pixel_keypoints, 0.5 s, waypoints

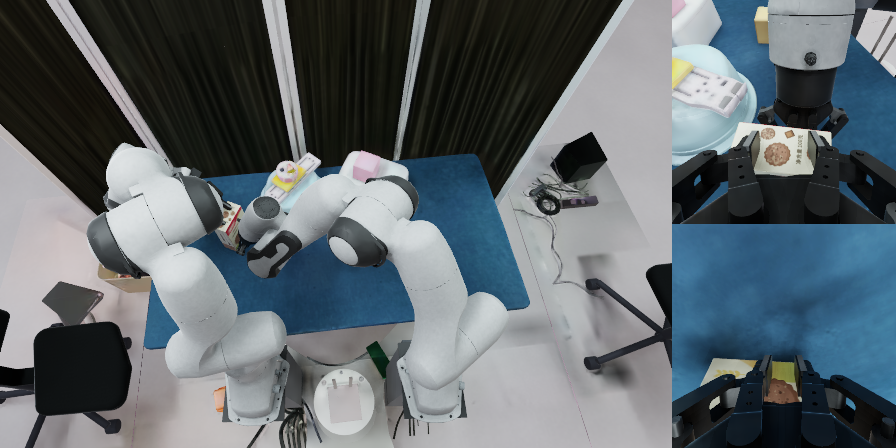R -307 64 1321, -39 33 86, -29 85 -45, 22. L -346 -31 1217, 71 47 53, -25 87 -44, 45. Camera 1219, -2 -47 -88

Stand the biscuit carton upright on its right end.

R420517481415527481411540484 L347441476377488478386465474
